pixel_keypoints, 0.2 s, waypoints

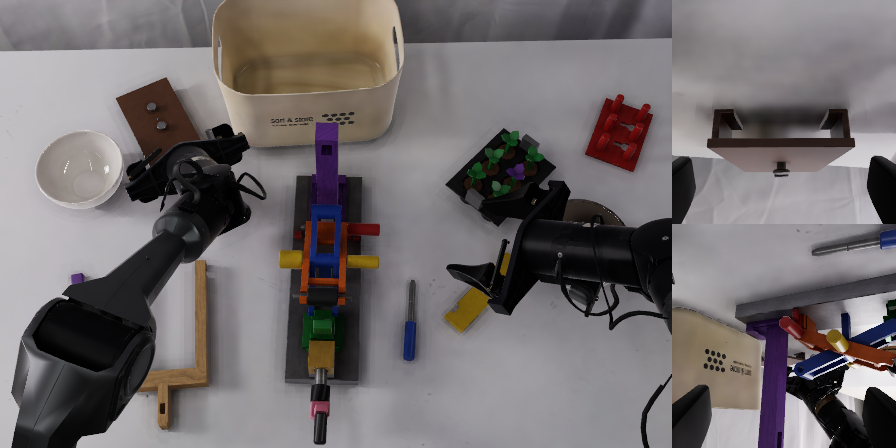R 162 18 908, -67 -8 74, -49 79 -36, 84. L -214 -94 1084, -36 -31 88, -88 42 -22, 93. Camera 968, 0 -45 -89

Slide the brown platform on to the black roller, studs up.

R735540500662468501621583499 L361427513306418512379369511
